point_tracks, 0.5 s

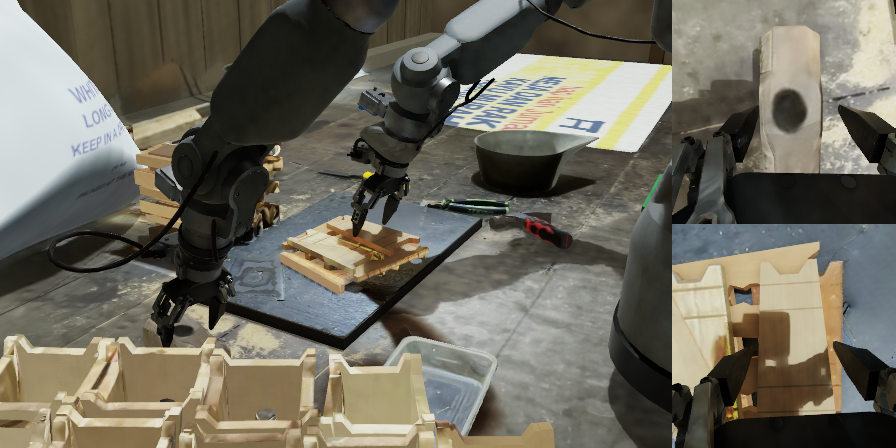R 62 6 1256, -23 78 57, 69 -28 66, 79. L -205 156 967, -24 77 59, 68 -29 67, 75. Camera 551, 0 -92 -38
0: (388.7, 172.4, 1.187)
1: (351.7, 235.2, 1.223)
2: (387.8, 219.8, 1.288)
10: (200.0, 273.2, 0.897)
11: (216.3, 323.0, 0.999)
12: (160.1, 350.3, 0.936)

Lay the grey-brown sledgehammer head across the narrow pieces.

0: (411.5, 149.5, 1.174)
1: (373.0, 213.5, 1.210)
2: (408.8, 199.3, 1.275)
10: (196.3, 288.2, 0.903)
11: (211.7, 337.2, 1.003)
12: (156.5, 364.6, 0.940)
